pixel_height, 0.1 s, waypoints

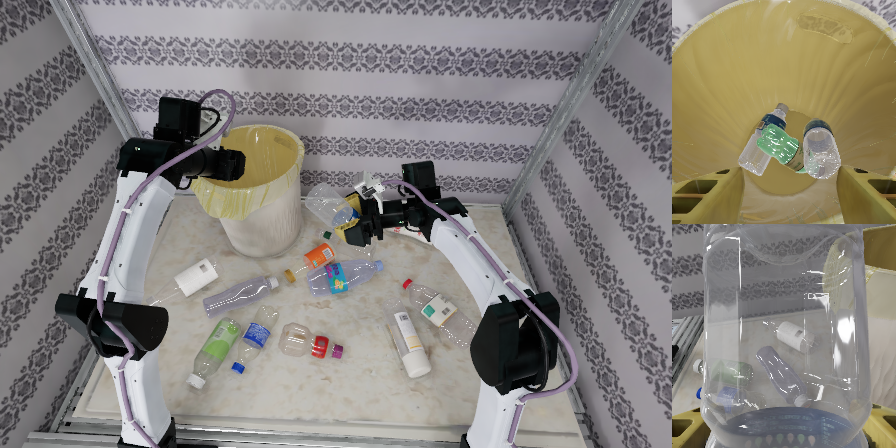R 15 546 475, -97 23 4, 7 12 99, 60. L -236 490 593, 17 65 74, 97 0 -22, 48. Camera 848, 1 76 65, 100 -1 0

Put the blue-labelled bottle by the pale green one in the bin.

R340221302499501500459 L224170345493496502501
